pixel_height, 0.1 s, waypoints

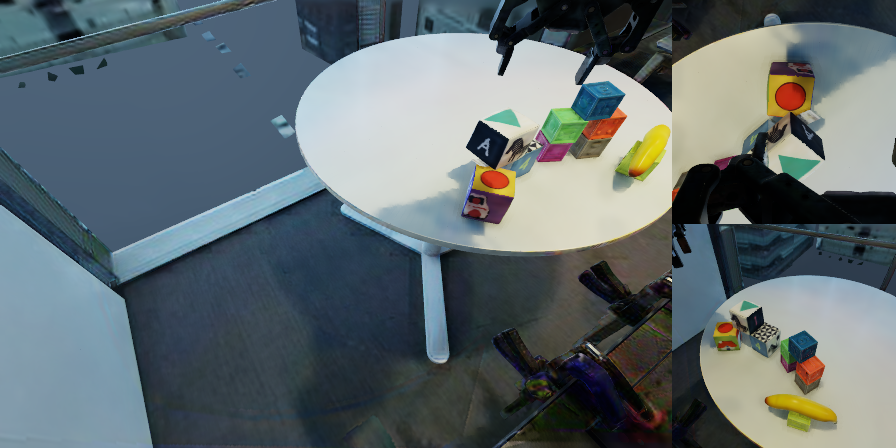R 248 222 410, 0 99 12, -95 -4 31, 88. Camera 526, -5 78 63, 100 6 0

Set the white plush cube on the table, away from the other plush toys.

R529078274493544502500
